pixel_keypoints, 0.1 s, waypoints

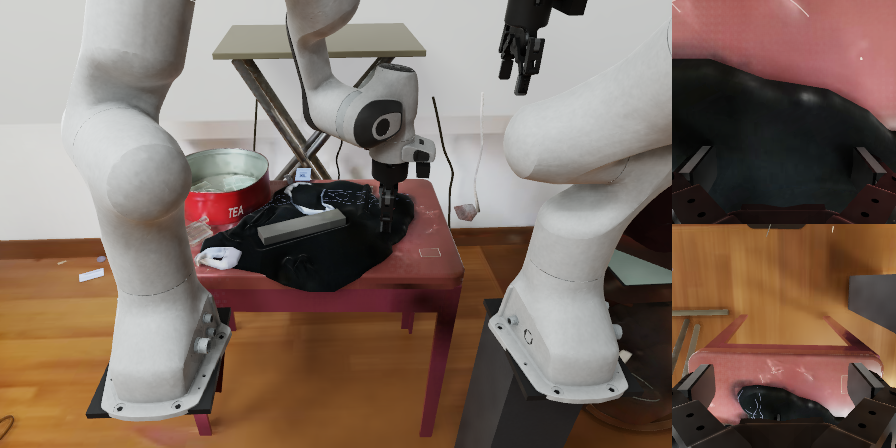R 340 -271 903, 0 82 57, 3 57 -82, 85. L 111 -10 1031, 0 83 56, -13 55 -82, 84. Camera 584, 0 -83 -55

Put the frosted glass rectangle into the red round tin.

L553423504549515506551479501
